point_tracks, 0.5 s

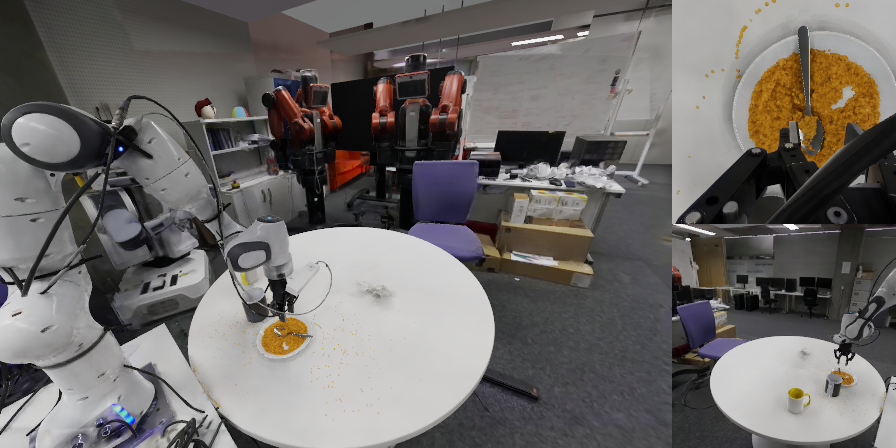R -161 297 820, 7 92 40, -41 39 -83, 40. Camera 696, -8 -91 -41
0: (281.4, 284.3, 0.772)
1: (292.3, 308.1, 0.845)
2: (281.9, 320.7, 0.795)

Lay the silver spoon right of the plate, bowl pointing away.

0: (287.5, 288.4, 0.770)
1: (297.1, 311.1, 0.845)
2: (289.3, 324.6, 0.794)
